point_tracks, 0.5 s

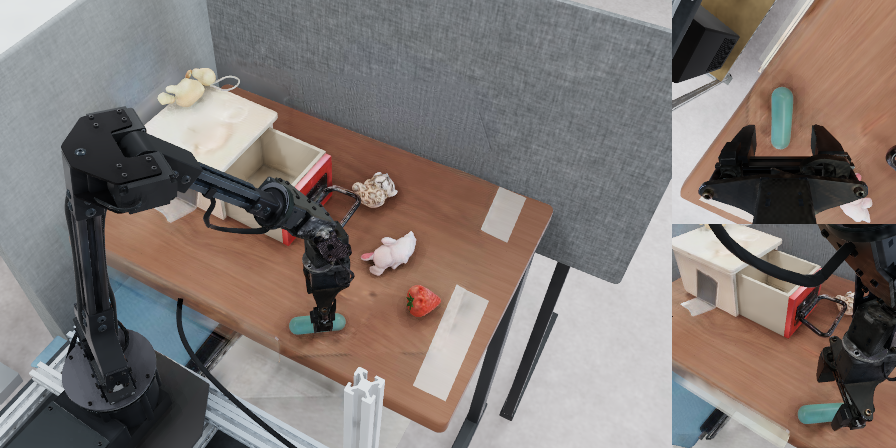R -22 101 943, 0 65 76, -15 -75 64, 52. Camera 835, 0 -65 -76
0: (316.6, 244.2, 0.852)
1: (322.6, 327.6, 0.920)
2: (314.9, 281.0, 0.966)

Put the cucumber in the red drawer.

0: (314.2, 247.3, 0.852)
1: (319.0, 330.7, 0.919)
2: (311.8, 283.2, 0.966)
